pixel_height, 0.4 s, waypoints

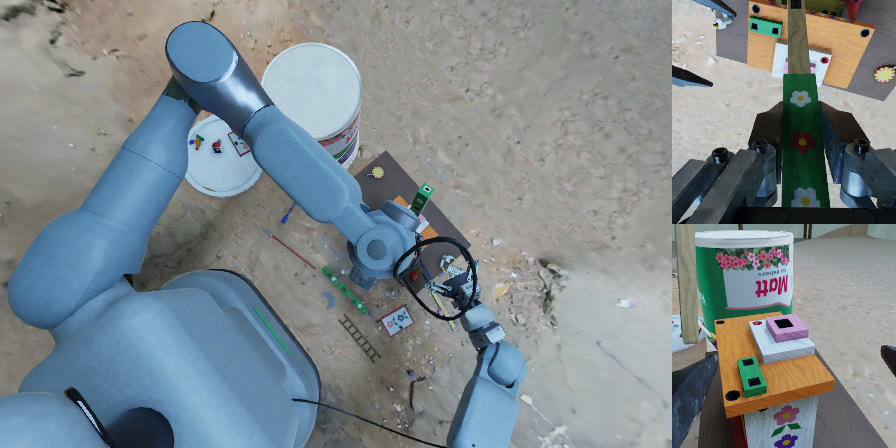R 257 876 62, -41 17 90, 90 -6 42, 100. L 154 758 96, 32 93 19, -79 15 59, 22. Camera 1205, 0 99 14, 100 0 0

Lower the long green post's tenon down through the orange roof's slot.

R438249329500500500501 L430209465526518499478
